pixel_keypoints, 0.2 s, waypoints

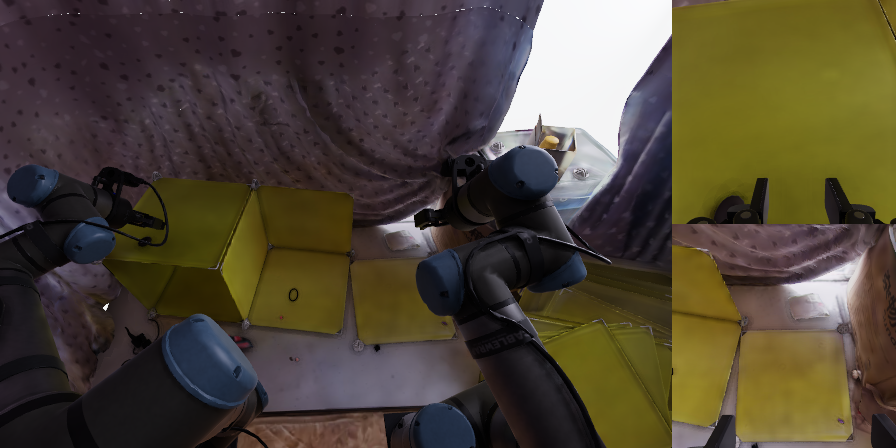R 239 2 719, -4 22 98, 100 -4 5, 88. L -488 -1 845, 15 20 97, 96 21 -19, 41. Camera 1094, -1 -65 -76

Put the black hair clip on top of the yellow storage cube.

L315453434358480444334475441
